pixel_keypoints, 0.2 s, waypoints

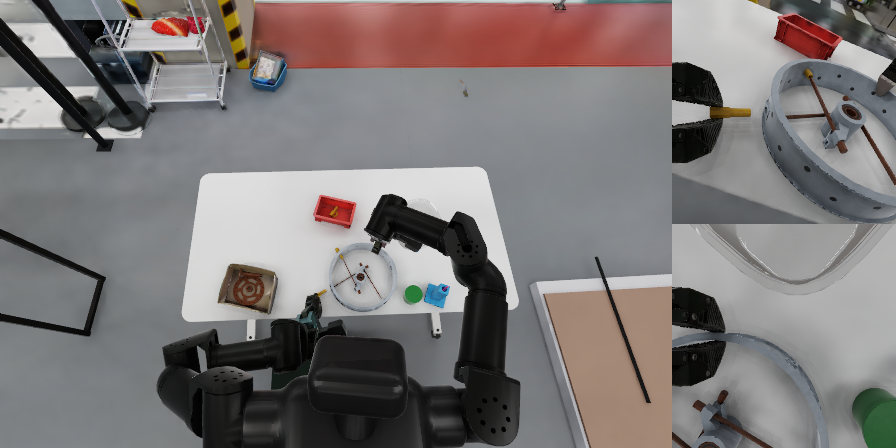R 153 89 1256, -1 42 91, -48 79 -37, 9. L -69 257 1201, 11 -44 89, 37 85 37, 13. Camera 1227, 2 -41 -91

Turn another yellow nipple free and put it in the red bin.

R546517500543533498541539502 L474645499481613497479606501
